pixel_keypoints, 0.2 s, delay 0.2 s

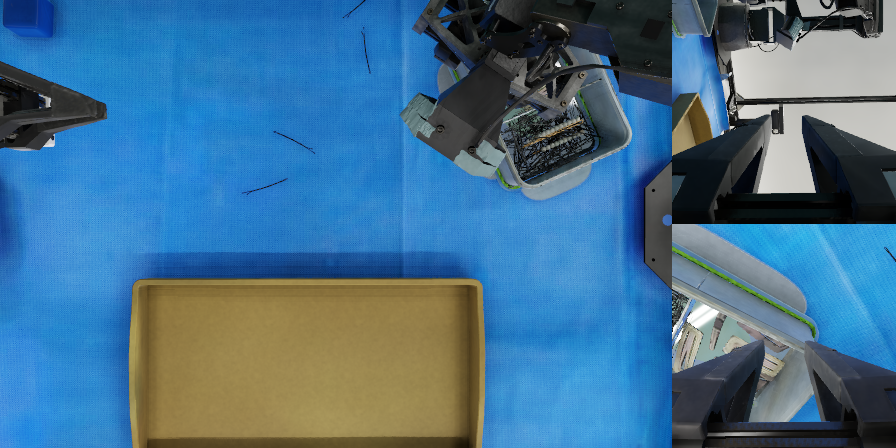R 140 -158 599, -8 -3 100, -84 -54 -8, 21. L -198 -94 468, 100 -2 2, 2 0 -100, 18. Camera 699, 2 0 -100

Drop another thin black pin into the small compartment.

R559169599565227579524231582 L120328499242317495263332504
